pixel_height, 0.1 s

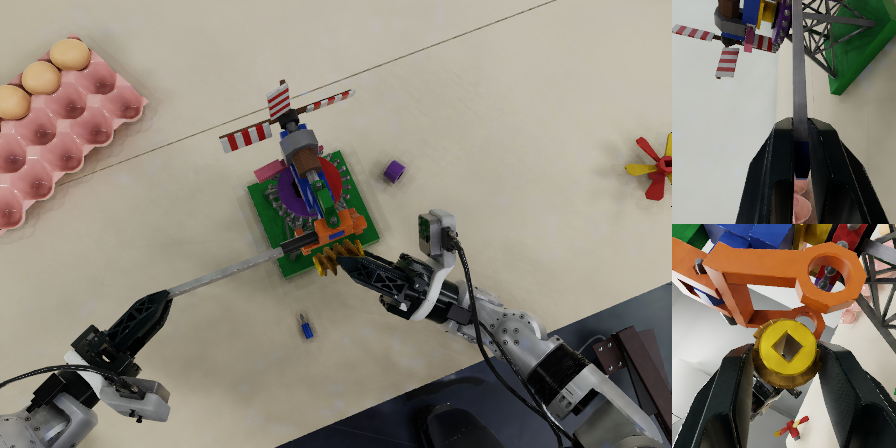R 8 719 171, -88 -35 31, -19 87 46, 32. L -181 719 125, 63 13 76, 10 96 -25, 8. Camera 829, 0 96 28, 100 0 0

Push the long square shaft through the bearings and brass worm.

R342257109500490500468 L162301110500500500492
